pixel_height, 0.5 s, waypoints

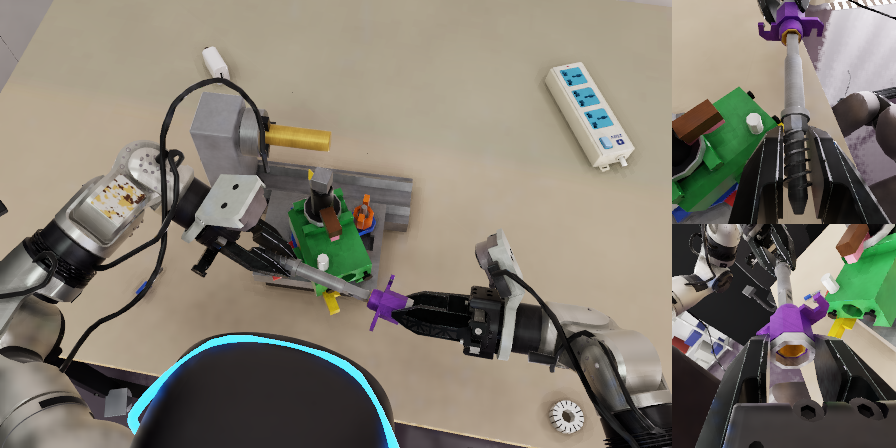R 71 544 184, -96 15 22, 26 71 65, 28. L -55 544 235, 78 52 -34, -39 -1 -92, 16. Camera 710, 0 89 46, 100 0 0

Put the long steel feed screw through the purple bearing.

R406309166500500500472 L294268165500499500484
